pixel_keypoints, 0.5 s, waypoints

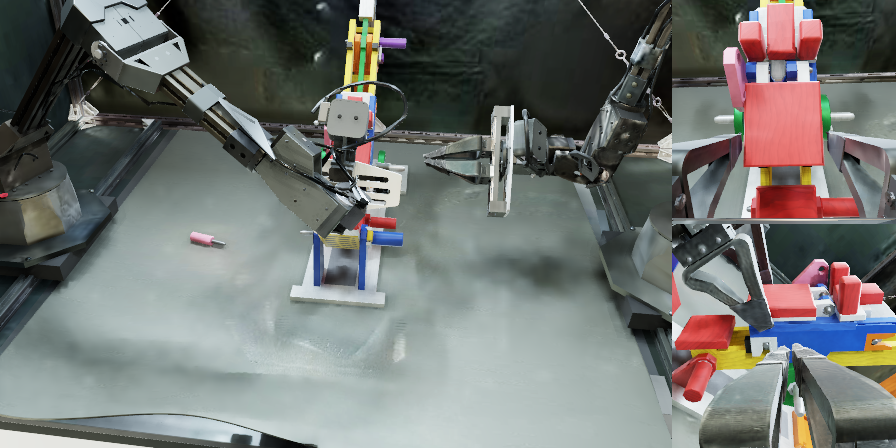R 135 -91 910, -99 -6 11, 8 -98 18, 0. L 19 -77 932, 12 -32 94, 99 10 -9, 66. Camera 587, 0 -83 -56

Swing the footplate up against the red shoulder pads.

R682410500 L503448496544419496482413498
